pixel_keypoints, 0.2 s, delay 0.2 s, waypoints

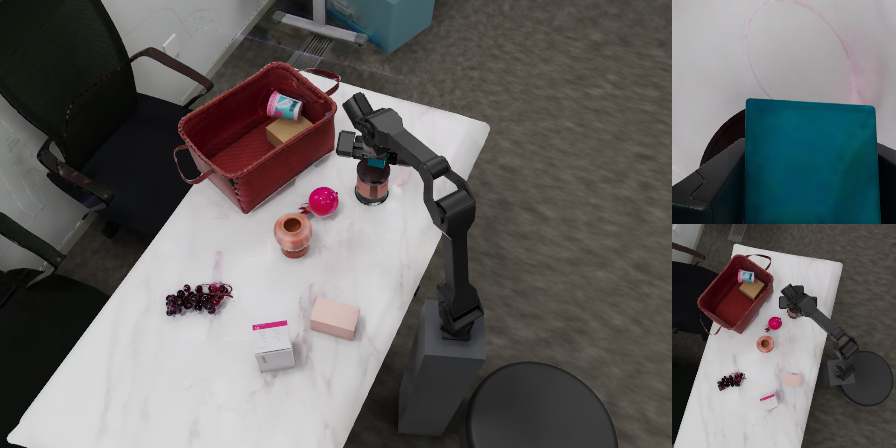R 103 -173 1496, 10 11 99, 98 17 -12, 38. Camera 1298, 0 -55 -84

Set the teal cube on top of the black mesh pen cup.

R536390496533405495541407498
